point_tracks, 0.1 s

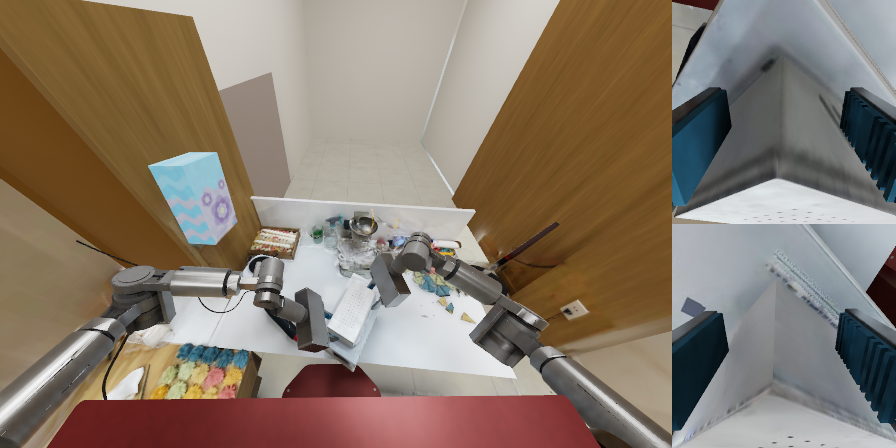R 128 262 668, -29 72 62, 21 69 -70, 57. L -14 332 605, 45 57 69, -21 -68 70, 58. Base. Camera 854, 1 -72 -70
0: (387.6, 279.4, 0.593)
1: (368.5, 287.7, 0.695)
2: (375.9, 308.4, 0.641)
10: (311.7, 319.1, 0.522)
11: (329.4, 314.9, 0.632)
12: (334.2, 340.9, 0.578)
base: (0.000, 0.000, 0.000)

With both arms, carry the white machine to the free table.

0: (387.7, 279.4, 0.593)
1: (368.6, 287.9, 0.694)
2: (375.8, 308.3, 0.642)
10: (311.7, 318.9, 0.522)
11: (329.6, 315.1, 0.631)
12: (334.2, 340.3, 0.578)
base: (-0.002, 0.002, 0.019)
